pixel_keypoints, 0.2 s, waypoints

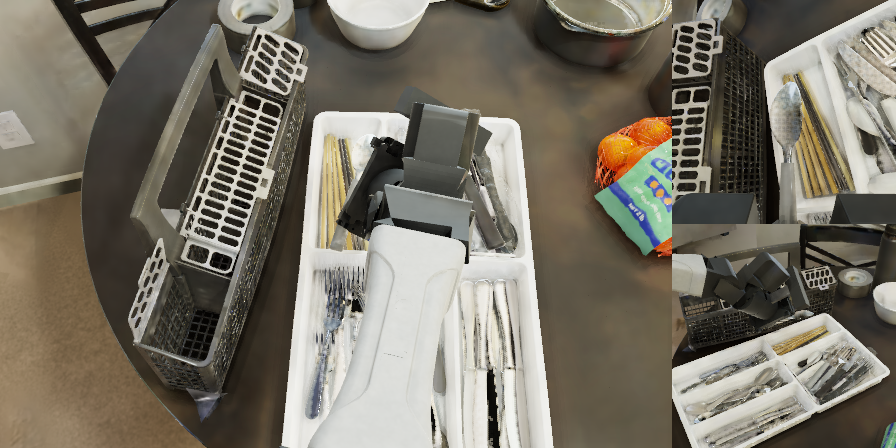R 15 -8 718, -24 -23 94, 85 42 32, 11. Camera 759, -1 -50 -87

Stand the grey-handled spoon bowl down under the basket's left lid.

R510509380451462388462484387
